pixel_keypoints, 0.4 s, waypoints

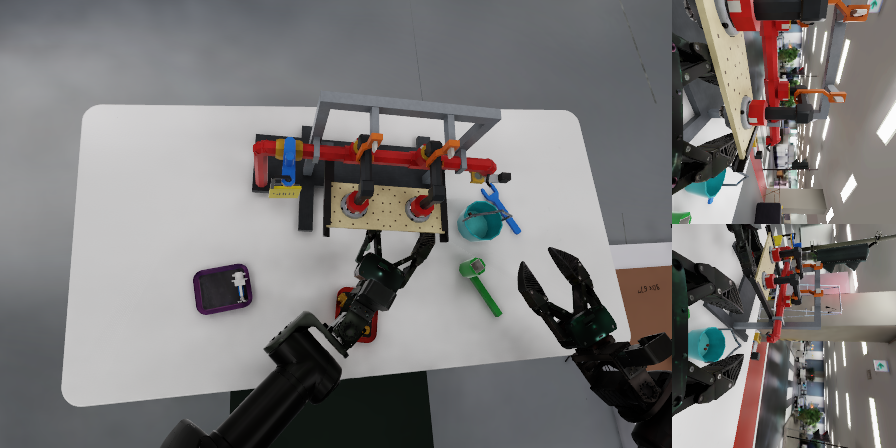R 361 58 744, -45 -85 26, 89 -39 25, 60. L 149 -25 774, 52 -82 23, 85 53 -1, 60. Camera 850, 16 -25 -95

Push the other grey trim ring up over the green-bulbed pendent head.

R738638500680562498716533500 L545562507595500508558465507
